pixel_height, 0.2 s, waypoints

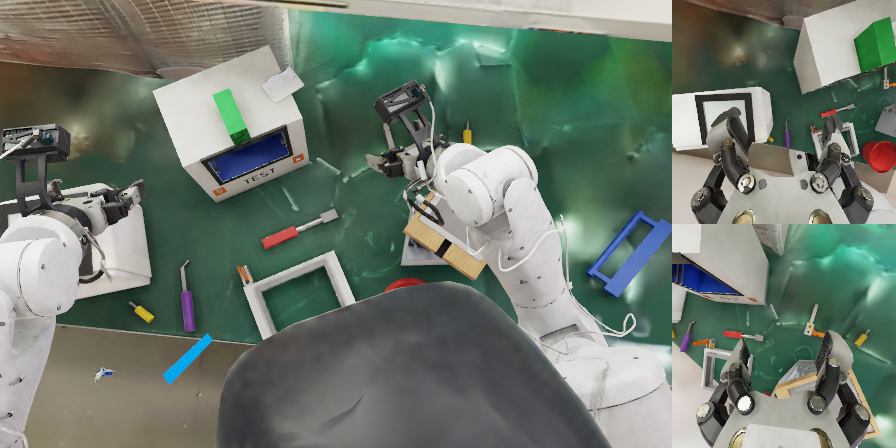R 96 813 308, -44 74 51, 84 14 52, 95. L -335 697 194, -6 79 60, 99 -2 12, 101. Camera 1038, 0 98 21, 100 0 0

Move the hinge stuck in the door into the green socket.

R391149235484498496487 L093184353482502499488
